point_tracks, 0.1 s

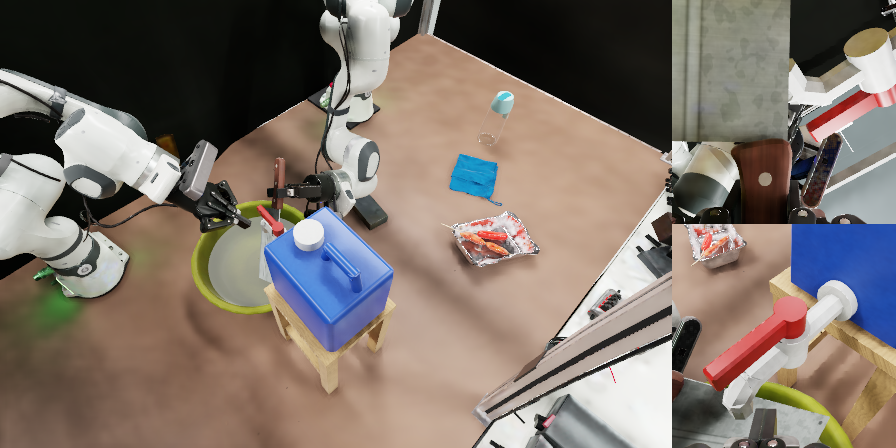R -200 -3 822, 68 47 56, -10 82 -56, 1. L -140 -73 904, -67 15 -72, 74 10 -67, 28. Camera 1004, 0 -57 -82
0: (193.7, 194.1, 0.754)
1: (244.4, 218.8, 0.828)
2: (242.2, 226.6, 0.816)
10: (313.1, 188.8, 0.991)
11: (283.3, 193.6, 0.888)
12: (270.4, 192.5, 0.920)

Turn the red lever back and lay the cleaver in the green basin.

0: (196.9, 187.4, 0.745)
1: (249.6, 211.9, 0.814)
2: (247.5, 219.5, 0.803)
10: (311.7, 187.8, 0.989)
11: (274.9, 194.3, 0.904)
12: (270.3, 194.3, 0.918)
